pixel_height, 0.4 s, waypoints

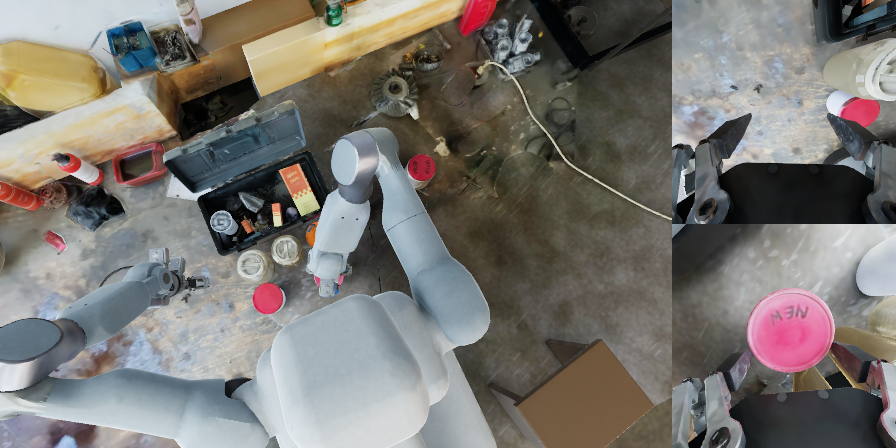R -21 1352 121, 0 100 1, -100 0 4, 97. L -434 1239 60, 0 100 0, 99 0 16, 100. Camera 1476, 0 98 20, 100 0 0

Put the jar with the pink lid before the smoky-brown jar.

R313276123499474500474 L193288236500500500501
